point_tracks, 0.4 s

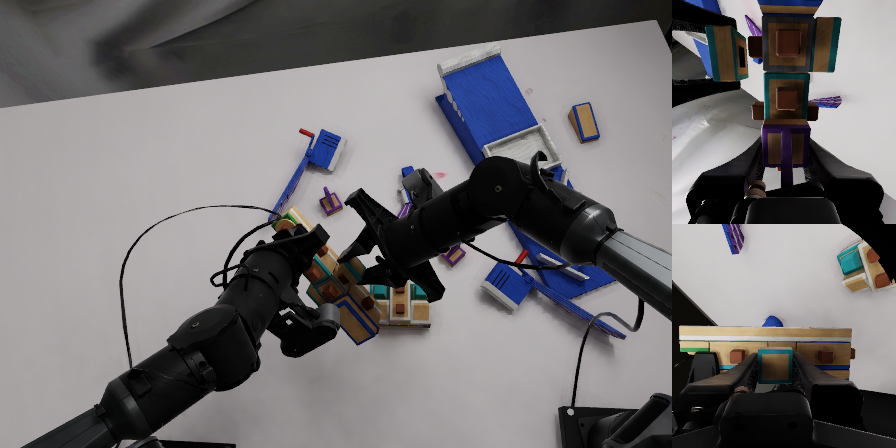R 27 52 676, -65 37 67, 64 74 21, 31. L -57 23 677, 25 -42 87, -74 50 45, 31. Camera 843, -10 -41 -91
0: (429.2, 231.4, 0.595)
1: (344.4, 250.3, 0.670)
2: (369.5, 279.4, 0.681)
10: (255.7, 292.6, 0.573)
11: (277.4, 251.8, 0.689)
12: (305.5, 232.3, 0.666)

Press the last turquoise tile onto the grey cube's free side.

0: (428.7, 234.0, 0.598)
1: (352.6, 261.6, 0.677)
2: (362.4, 273.0, 0.681)
10: (255.5, 292.7, 0.573)
11: (285.4, 246.0, 0.682)
12: (296.4, 238.4, 0.673)
